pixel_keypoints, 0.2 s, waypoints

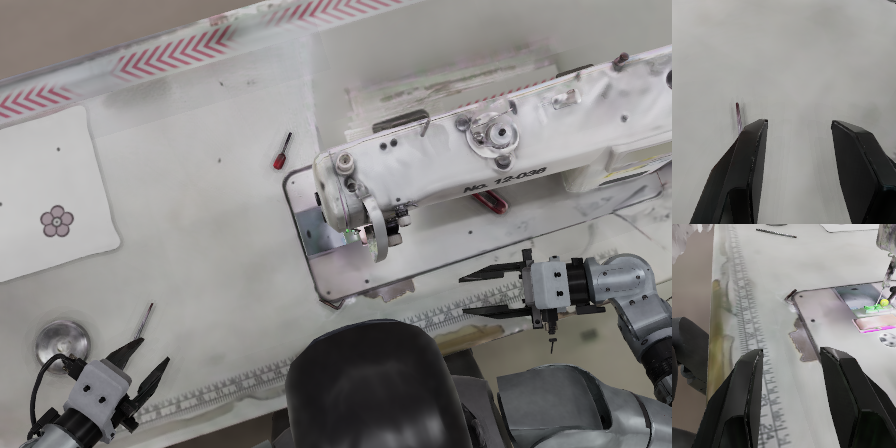R 160 84 829, -96 13 25, -9 -98 16, 30. L -223 158 836, 51 -58 64, 80 60 -9, 34. Camera 901, 0 -16 -99

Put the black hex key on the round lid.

R739589499637638500632570501 L258792501354715500320664501
